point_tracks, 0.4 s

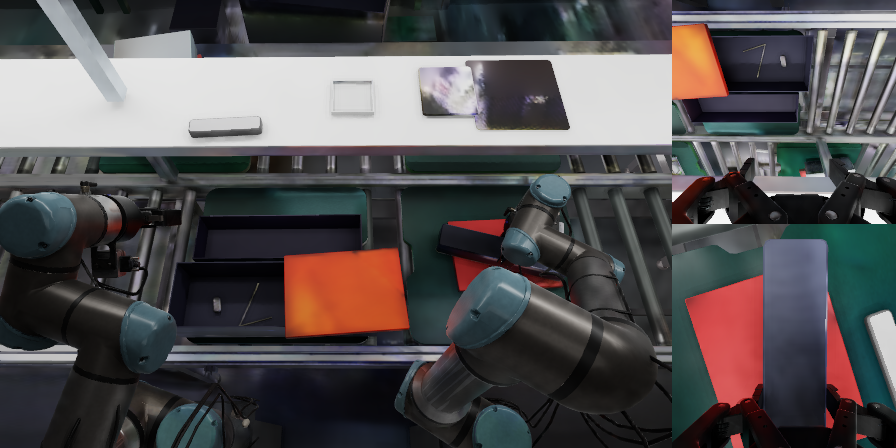R 450 69 1169, 2 45 89, -26 86 -43, 71. L -345 -14 811, 3 -5 100, -100 0 3, 88. Camera 1153, -2 -45 -89
0: (519.0, 230.0, 1.062)
1: (504.5, 234.9, 1.189)
2: (501.2, 264.8, 1.149)
10: (117.9, 218.9, 0.692)
11: (123.4, 216.4, 0.813)
12: (180.2, 216.2, 0.810)

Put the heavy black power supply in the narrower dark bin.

0: (520.8, 227.6, 1.052)
1: (505.5, 238.9, 1.170)
2: (503.6, 255.7, 1.148)
